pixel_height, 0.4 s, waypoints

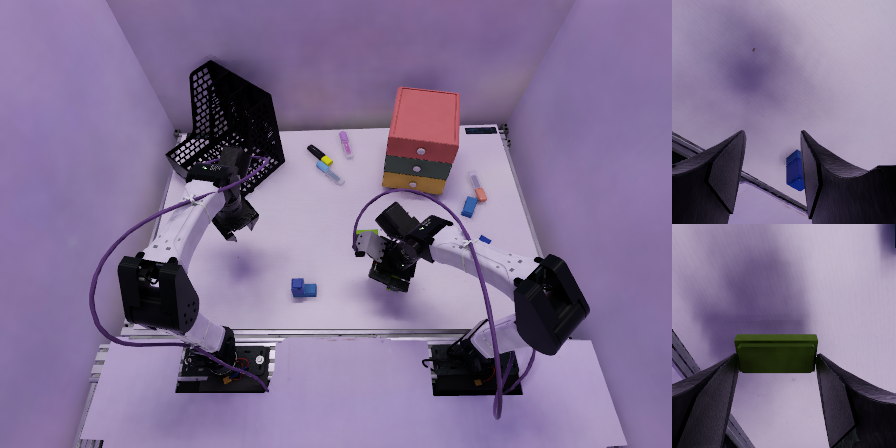R 128 885 375, -32 94 7, 29 2 96, 62. L -261 803 469, -22 95 23, 74 1 67, 43. Camera 952, -2 86 52, 100 2 0

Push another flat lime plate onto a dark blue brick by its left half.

R355273095501568501487 L240231149500500500501
